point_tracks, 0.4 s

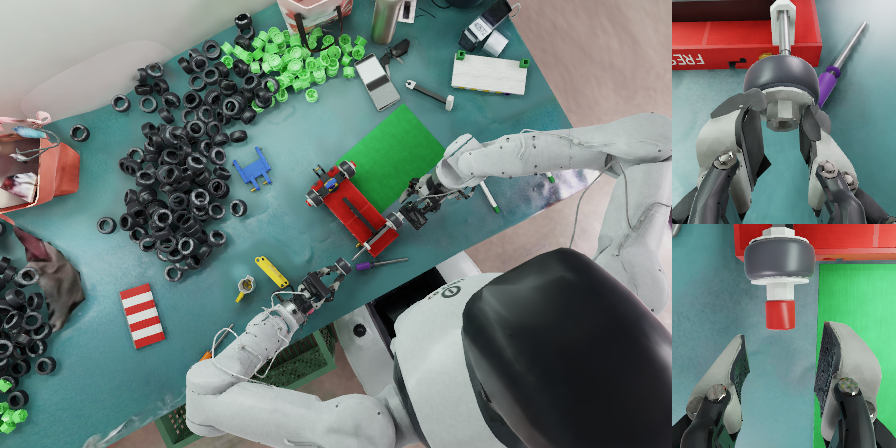R 202 -50 1168, -40 39 83, -67 -74 3, 45. L 2 134 1195, 72 -61 32, 65 76 -3, 21. Camera 1265, 0 -4 -100
0: (437.5, 184.9, 1.068)
1: (419.2, 214.5, 1.167)
2: (403.0, 196.5, 1.169)
10: (304.2, 301.7, 1.156)
11: (341.7, 278.2, 1.195)
12: (332.0, 267.0, 1.196)

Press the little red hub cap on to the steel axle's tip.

0: (433.2, 190.1, 1.087)
1: (415.8, 218.8, 1.186)
2: (400.0, 201.5, 1.188)
10: (304.2, 301.7, 1.156)
11: (339.3, 275.4, 1.195)
12: (334.5, 269.8, 1.196)
